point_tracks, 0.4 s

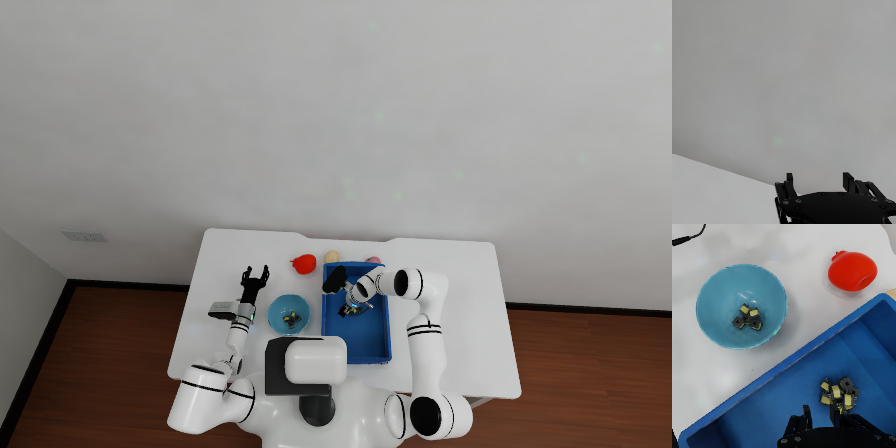R 27 287 1346, -21 41 89, 55 -70 45, 26. L -275 160 1391, 15 -80 58, 93 -9 -36, 62. Camera 1417, 1 -54 -84
0: (352.7, 300.2, 1.239)
1: (340.3, 313.9, 1.336)
2: (347.7, 303.1, 1.357)
10: (248.0, 300.7, 1.322)
11: (267.6, 268.9, 1.377)
12: (247.6, 270.1, 1.406)

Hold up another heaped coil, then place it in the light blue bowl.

0: (365.3, 297.7, 1.259)
1: (354.0, 312.2, 1.356)
2: (360.7, 301.0, 1.377)
